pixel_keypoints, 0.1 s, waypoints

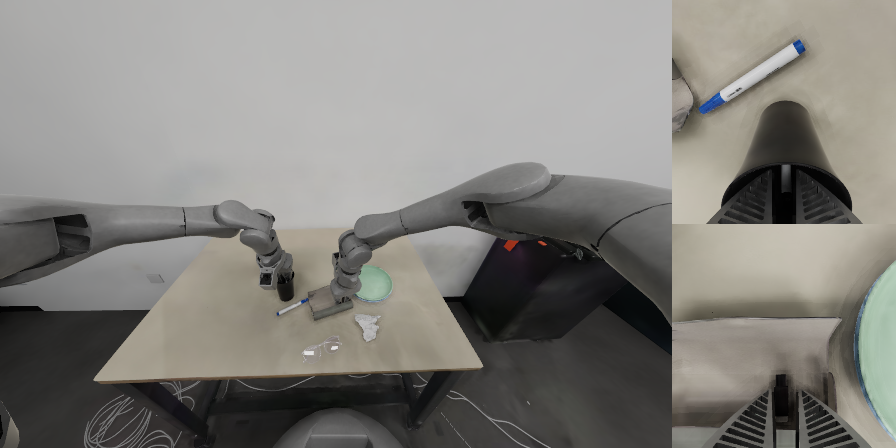R 18 300 750, -9 71 69, 94 -18 30, 17. L -199 215 755, -1 60 80, -100 -1 0, 15. Base. Camera 676, 1 -85 -53

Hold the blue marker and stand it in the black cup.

R508592500499618497510611502 L441563499443582499455582499 B500500500
